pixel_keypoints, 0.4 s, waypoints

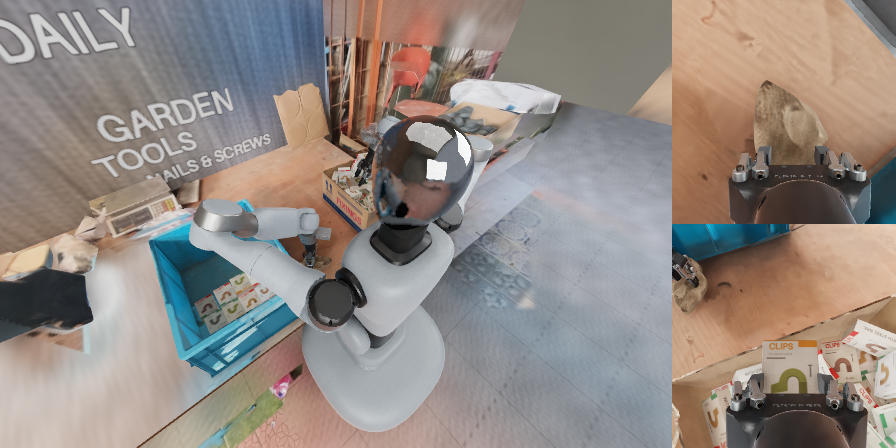R 104 -207 1208, -41 70 59, -24 -70 67, 63. L -108 186 1123, 1 68 74, -10 73 -67, 51. Camera 991, 0 -68 -74

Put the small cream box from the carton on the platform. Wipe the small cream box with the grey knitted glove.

R520428432511465441507457416 L475528469476557484477549459
